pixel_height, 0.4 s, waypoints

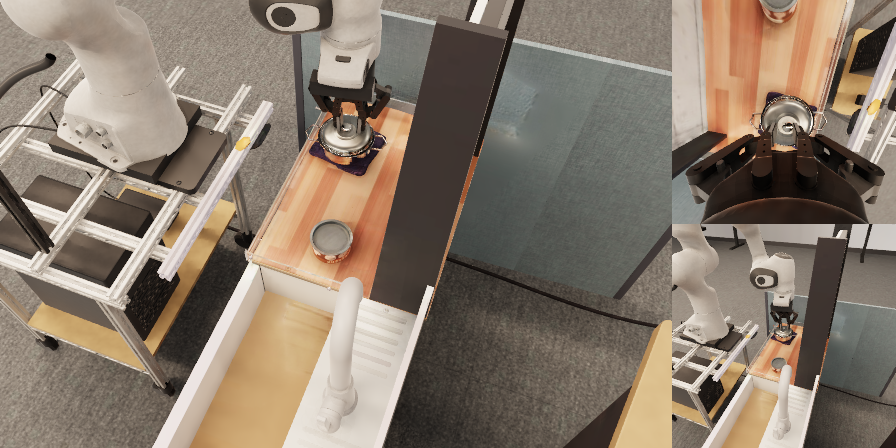R 23 769 717, 1 100 0, -98 1 19, 26. Camera 943, 0 83 55, 100 0 0

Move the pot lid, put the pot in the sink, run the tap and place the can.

R348119181500500501474
